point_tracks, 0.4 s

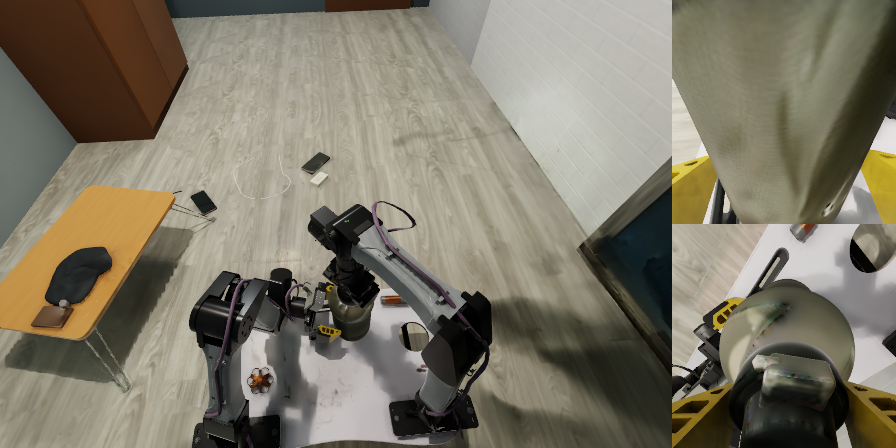R 34 157 732, 4 63 78, 72 52 -46, 65. L 10 244 848, 99 14 -6, -15 74 -65, 94. Camera 881, -2 -62 -78
0: (350.3, 264.2, 0.639)
1: (337.5, 280.3, 0.752)
2: (364.5, 303.0, 0.712)
10: (296.1, 307.2, 0.855)
11: (336.6, 334.9, 0.811)
12: (342.5, 295.4, 0.885)

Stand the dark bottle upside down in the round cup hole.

0: (350.2, 264.2, 0.639)
1: (343.9, 285.5, 0.742)
2: (357.7, 297.2, 0.722)
10: (295.9, 306.7, 0.854)
11: (336.5, 334.3, 0.810)
12: (342.3, 294.3, 0.883)
